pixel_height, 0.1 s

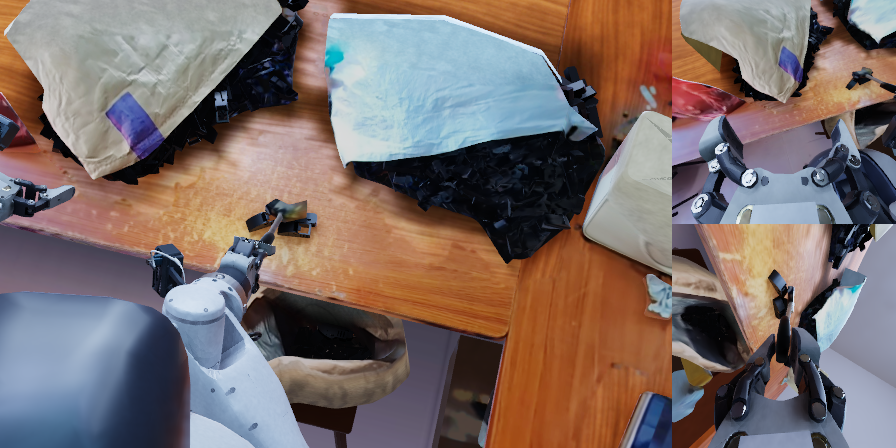R -114 1261 488, 24 68 69, 14 -73 67, 18. L -411 1156 573, 40 58 70, 87 -2 -49, 126. Camera 1364, 0 92 39, 100 0 0

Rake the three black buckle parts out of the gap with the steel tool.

R258253112508500501482
